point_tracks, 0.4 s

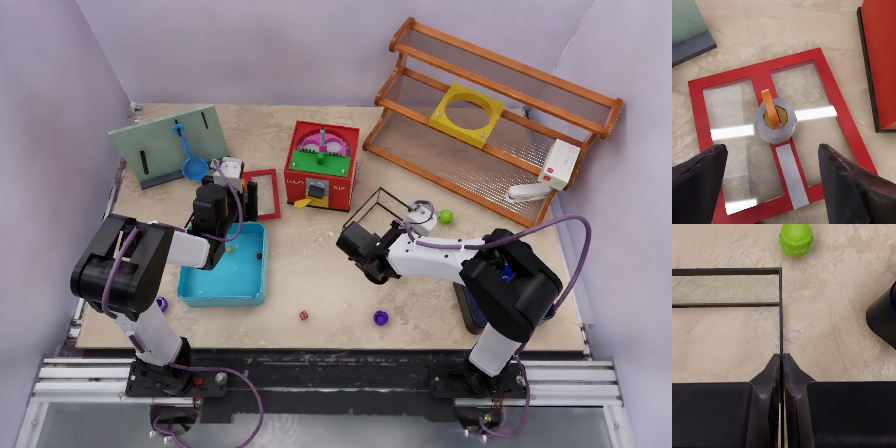R 171 42 999, 56 -38 74, 77 58 -28, 2. L -230 -69 1059, 13 -62 77, 99 14 -6, 68. Camera 963, 2 -48 -88
0: (386.3, 266.3, 0.910)
1: (407.3, 239.4, 1.002)
2: (415.3, 245.2, 0.996)
10: (224.3, 226.5, 0.966)
11: (258.5, 197.8, 1.057)
12: (222.6, 192.9, 1.062)

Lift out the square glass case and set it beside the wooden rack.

0: (388.5, 266.6, 0.910)
1: (410.9, 239.8, 0.999)
2: (418.1, 245.0, 0.993)
10: (224.3, 226.4, 0.966)
11: (258.5, 197.8, 1.057)
12: (222.7, 192.9, 1.062)
